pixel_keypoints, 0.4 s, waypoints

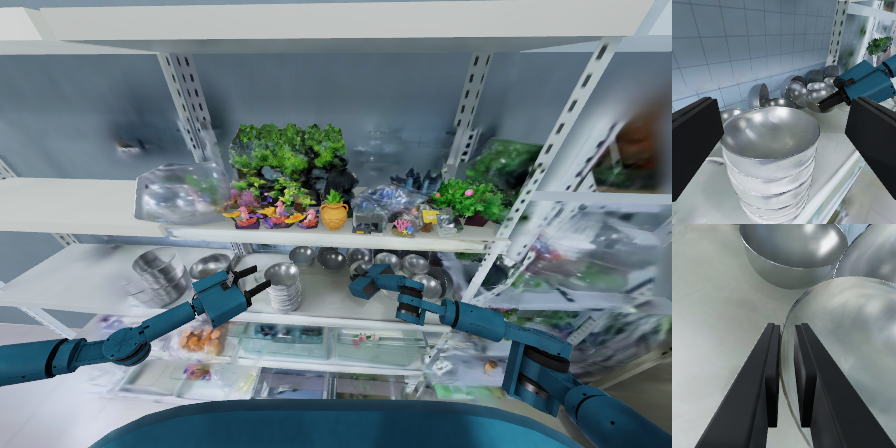R 72 212 815, -44 17 88, 75 -47 47, 8. L -228 157 622, 70 -29 65, 71 40 -58, 72. Base. Camera 712, 0 -81 -58

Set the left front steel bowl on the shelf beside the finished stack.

R517608427498603440502599434 L381610500432592500417567500 B500500500
